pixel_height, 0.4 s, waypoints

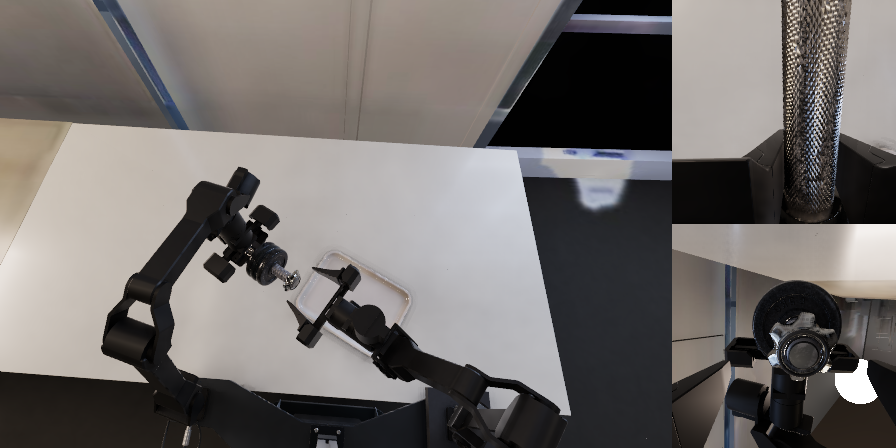R -59 732 193, -79 16 59, -59 7 -81, 86. L -186 771 279, 11 99 -8, 59 0 81, 18. Camera 914, 1 90 43, 100 -1 0

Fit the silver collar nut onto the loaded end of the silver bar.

R308290182499500500501 L253253153503500497482
